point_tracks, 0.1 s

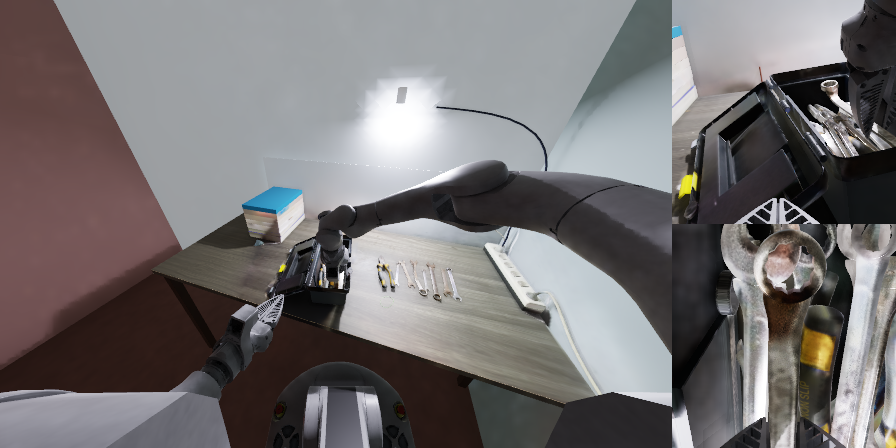R 5 199 803, 7 55 83, -100 1 8, 15. L -180 244 609, 25 -23 94, 94 27 -18, 0. Base. Camera 652, 1 -86 -51
0: (334.9, 259.6, 0.703)
1: (341.1, 270.7, 0.802)
2: (333.0, 270.6, 0.805)
10: (256.3, 327.2, 0.496)
11: (283.1, 300.5, 0.607)
12: (277.6, 298.3, 0.610)
base: (0.000, 0.000, 0.000)

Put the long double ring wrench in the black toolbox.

0: (334.8, 260.4, 0.706)
1: (342.5, 271.2, 0.804)
2: (331.8, 271.1, 0.808)
10: (256.3, 327.2, 0.496)
11: (283.1, 300.5, 0.607)
12: (277.6, 298.4, 0.610)
